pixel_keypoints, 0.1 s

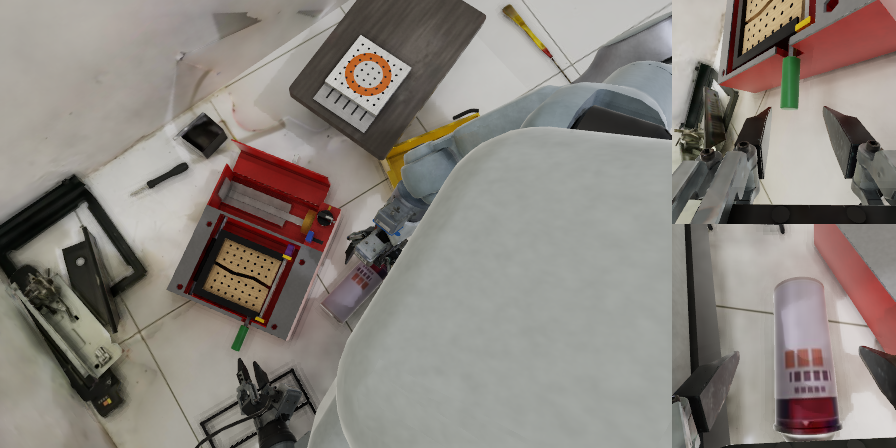R 54 110 1094, -35 66 66, -72 -65 27, 90. L -175 280 1073, -40 -63 67, 63 34 70, 39. Camera 1200, 0 -20 -98

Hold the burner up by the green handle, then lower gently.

R551524500545606501508554499 L430778506423705507400695502
